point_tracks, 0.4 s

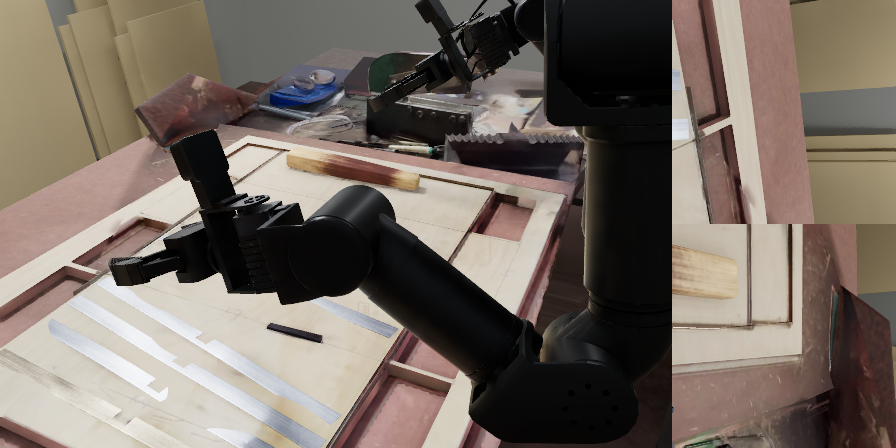R 88 -247 1334, -74 33 59, 44 -43 79, 76. L -246 36 862, -71 7 70, 64 -35 68, 103. Camera 589, 0 -88 -48
0: (429.1, 72.9, 1.263)
1: (370.4, 107.4, 1.296)
2: (388.9, 93.9, 1.372)
10: (198.3, 247.9, 0.778)
11: (183.8, 234.4, 0.904)
12: (104.2, 270.7, 0.820)

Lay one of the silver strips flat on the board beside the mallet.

0: (429.0, 72.8, 1.263)
1: (370.3, 107.4, 1.296)
2: (388.8, 93.9, 1.372)
10: (241.7, 233.3, 0.857)
11: (222.9, 225.4, 0.984)
12: (155.9, 261.2, 0.900)
